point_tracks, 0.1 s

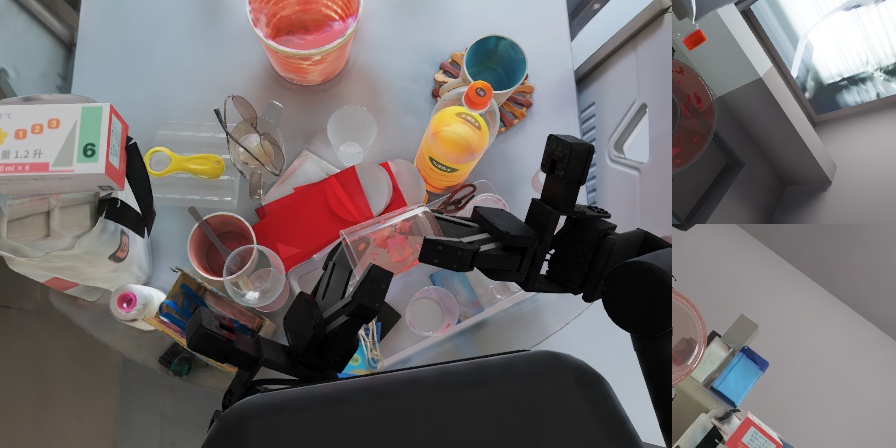R 85 12 610, -95 -9 -31, -25 -40 88, 61. L 33 34 604, 51 -83 -23, 25 40 -88, 67. Camera 898, 0 -23 -97
0: (515.2, 244.5, 0.647)
1: (432.3, 252.9, 0.574)
2: (403.5, 220.4, 0.645)
10: (309.3, 347.7, 0.631)
11: (381.1, 276.9, 0.565)
12: (355.8, 239.3, 0.642)

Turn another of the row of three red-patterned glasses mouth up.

0: (515.2, 244.5, 0.647)
1: (436.1, 257.1, 0.566)
2: (400.6, 217.2, 0.653)
10: (309.8, 348.1, 0.630)
11: (379.9, 274.6, 0.570)
12: (358.5, 242.4, 0.636)
